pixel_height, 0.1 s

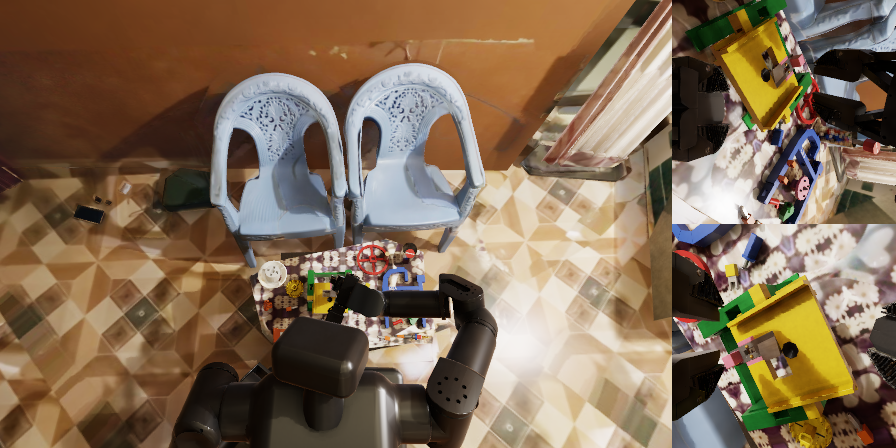R 12 1277 362, -6 94 35, -91 -20 36, 30. L -53 1319 216, 54 49 68, 78 0 -62, 0. Camera 1405, -1 90 43, 100 1 0

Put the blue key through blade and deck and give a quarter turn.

R347287127497529515500 L325326087500500500500
